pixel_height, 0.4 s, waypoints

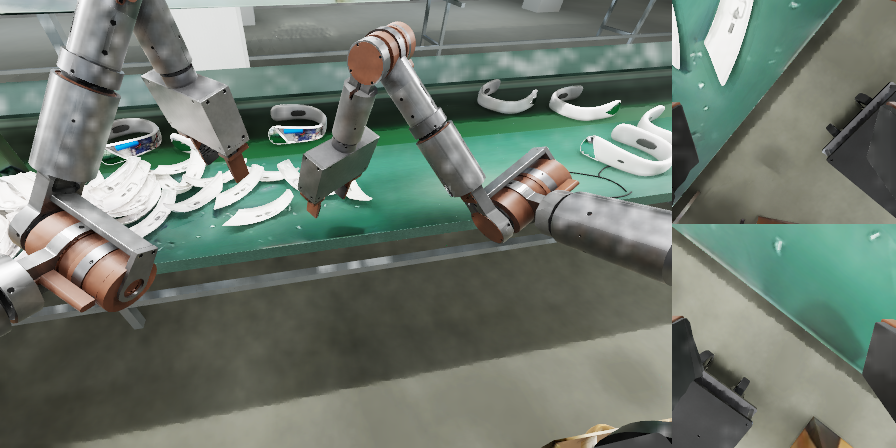R -18 403 499, -21 96 19, 68 1 74, 72. L -187 292 460, 11 98 15, 78 1 -63, 72. Base. Head -10 43. Camera 532, 0 68 73, 100 0 0

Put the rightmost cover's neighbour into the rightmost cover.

R327200129 L224163240500500500500 B520501501
